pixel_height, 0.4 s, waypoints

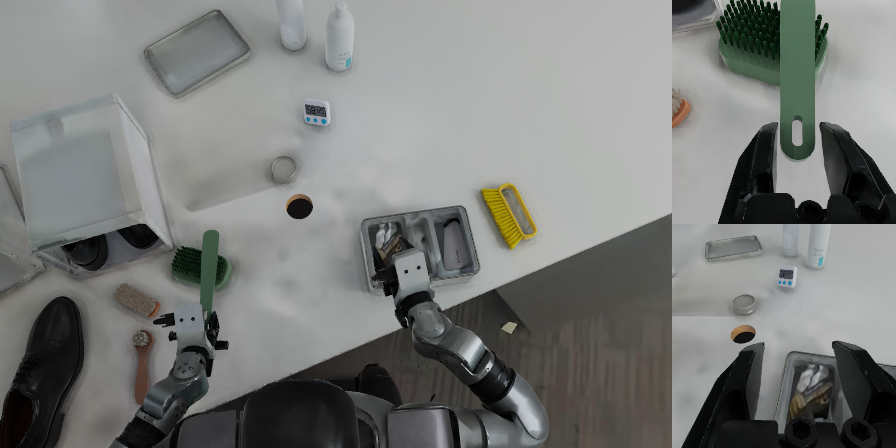R 83 848 258, -30 36 88, 95 0 32, 44. L -257 992 167, -5 68 73, 100 0 6, 26. Camera 1066, -1 94 33, 100 1 0

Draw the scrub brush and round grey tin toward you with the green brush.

R390247217500500500500 L204333073499500500474
